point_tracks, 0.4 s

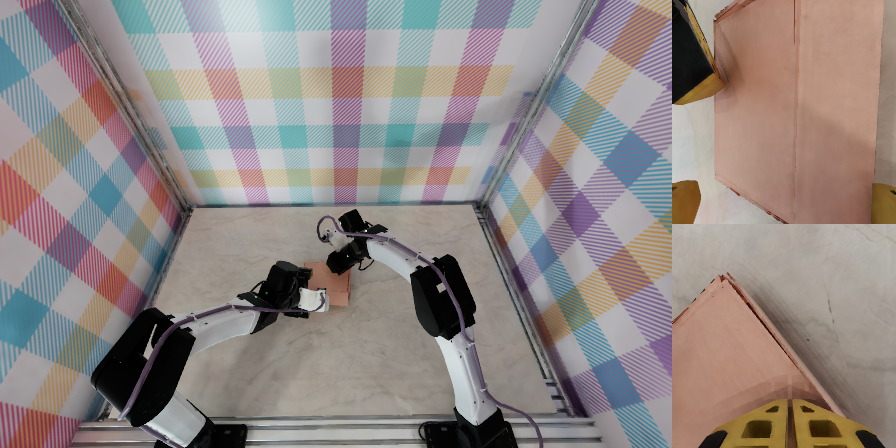R -11 133 939, -51 43 75, 67 -34 66, 0. L -81 191 866, 41 2 91, -6 100 0, 79. Camera 860, -1 -64 -77
0: (353.4, 252.6, 0.849)
1: (330.2, 267.5, 0.933)
2: (334.5, 264.8, 0.946)
10: (285.0, 298.2, 0.757)
11: (307.2, 306.6, 0.867)
12: (309.2, 272.7, 0.866)

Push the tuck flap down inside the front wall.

0: (354.7, 253.6, 0.856)
1: (332.1, 268.4, 0.940)
2: (336.4, 265.5, 0.953)
10: (284.4, 298.5, 0.749)
11: (306.8, 307.0, 0.859)
12: (308.8, 272.5, 0.859)
